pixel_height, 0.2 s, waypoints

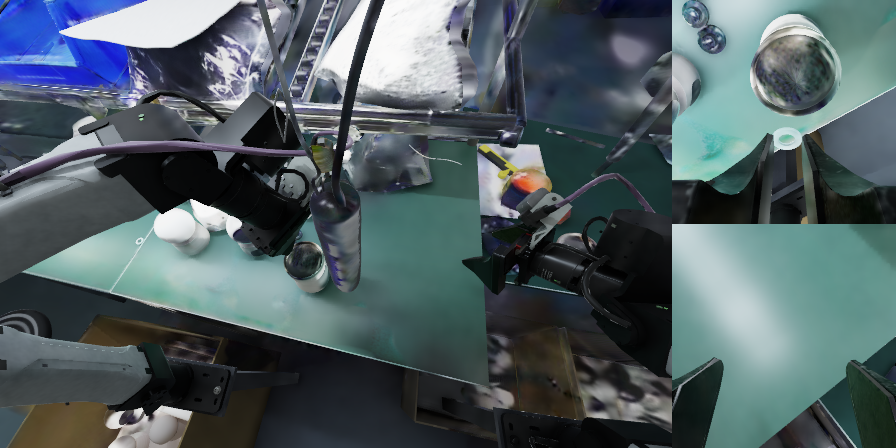R 233 474 210, -59 41 70, 77 2 63, 87. L -132 387 197, 23 95 20, 67 0 -75, 19. Camera 695, -9 86 51, 99 11 0

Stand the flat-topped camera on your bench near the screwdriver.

R504248222500519500501 L294245294499502502488
